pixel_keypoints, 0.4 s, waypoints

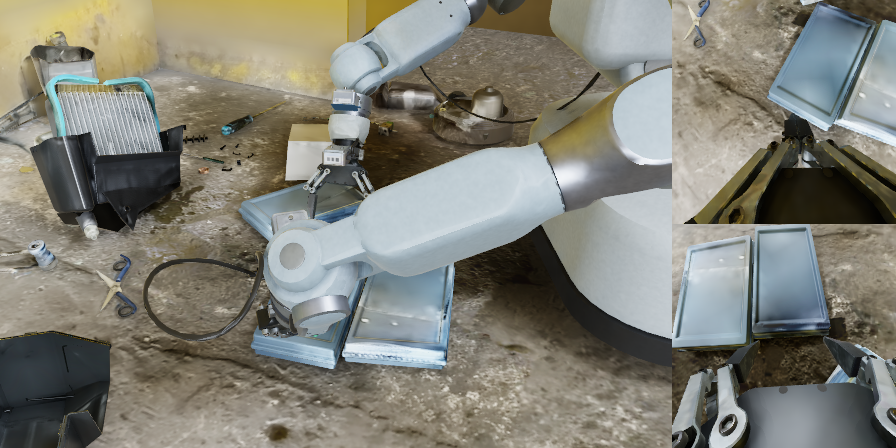R 0 5 1173, -13 99 -3, -97 -12 20, 90. L -71 158 913, -16 40 90, 96 -15 23, 0. Camera 691, 0 -85 -52

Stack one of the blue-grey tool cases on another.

R509432512528531512475520511 L461656521459685518446689518
